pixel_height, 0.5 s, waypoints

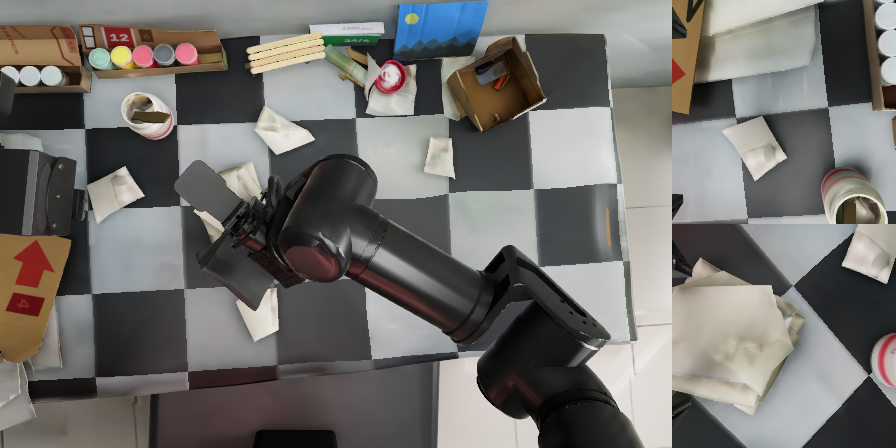R -79 833 21, -23 96 19, 64 0 77, 84. L -336 737 41, 0 100 0, 100 0 -9, 105. Camera 872, 7 100 2, 100 -7 0

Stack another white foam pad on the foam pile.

R247219043500500500505 L044203135500500500501
